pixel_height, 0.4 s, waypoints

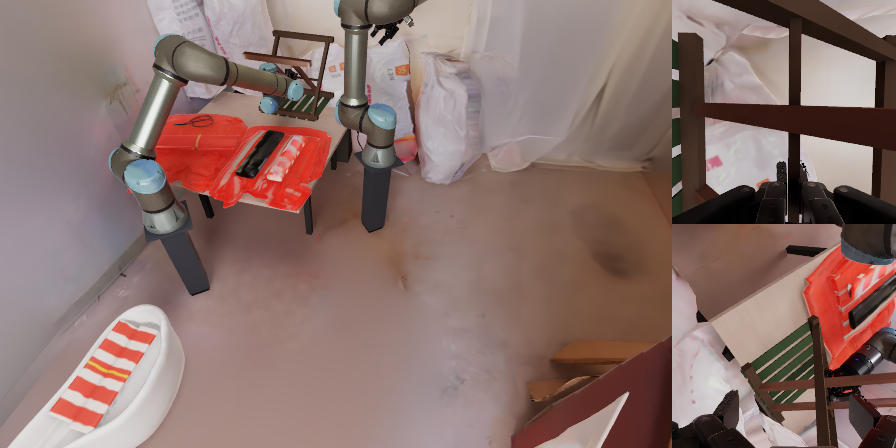R 177 595 1750, -66 74 -14, -51 -58 -64, 87. L -204 753 1742, 30 0 95, 0 -100 -1, 9. Camera 1372, 0 72 70, 100 1 0

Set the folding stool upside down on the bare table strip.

R376040777500500500501 L295079602500500500491
